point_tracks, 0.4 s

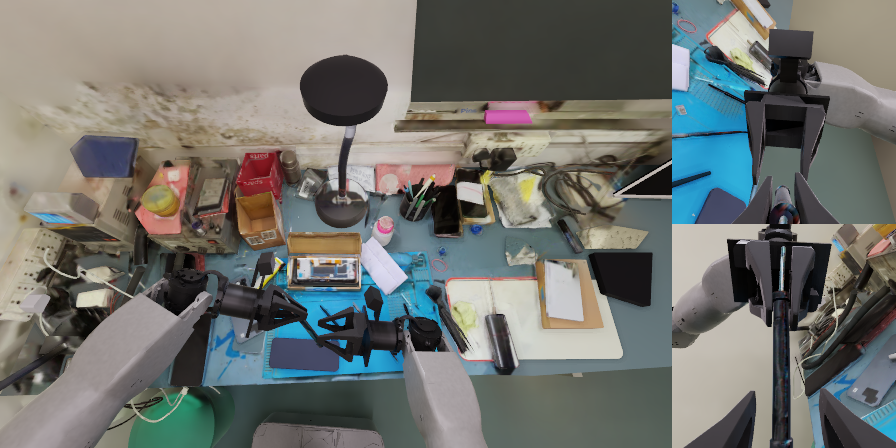R -26 217 541, -99 -11 -10, -5 -36 93, 39. L -68 173 518, 95 26 20, 11 33 -94, 14. Base. Head 0 63. Camera 760, 0 -43 -90
0: (380.9, 335.2, 0.553)
1: (323.4, 342.3, 0.514)
2: (323.2, 321.0, 0.569)
10: (238.1, 300.9, 0.494)
11: (300.9, 319.0, 0.502)
12: (301.2, 307.9, 0.534)
base: (0.000, 0.000, 0.000)
head: (0.000, 1.093)

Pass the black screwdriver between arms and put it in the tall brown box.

0: (380.4, 336.0, 0.552)
1: (323.0, 344.3, 0.511)
2: (322.4, 322.3, 0.566)
10: (238.1, 300.9, 0.494)
11: (301.0, 316.9, 0.508)
12: (301.2, 309.8, 0.528)
